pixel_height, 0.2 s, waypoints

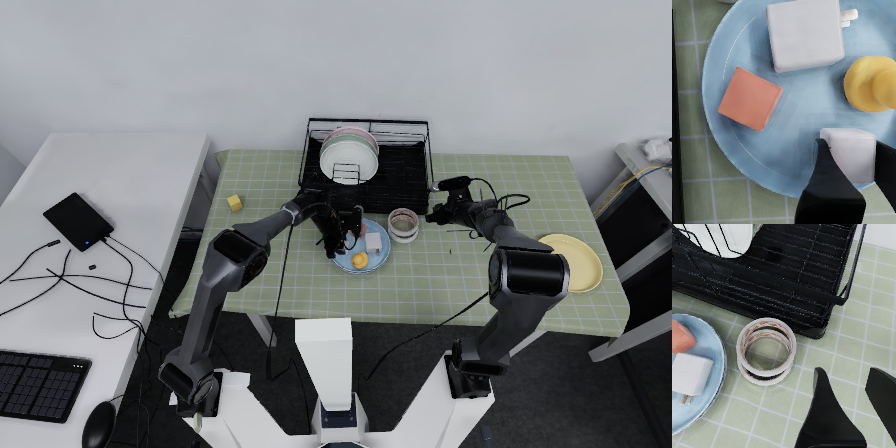R 263 825 590, -18 75 63, 96 0 27, 35. L -10 927 540, 28 96 -1, -11 2 -99, 31. Camera 978, -2 83 55, 100 3 0

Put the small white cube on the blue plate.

R443209153500500500501 L343249041498500499469
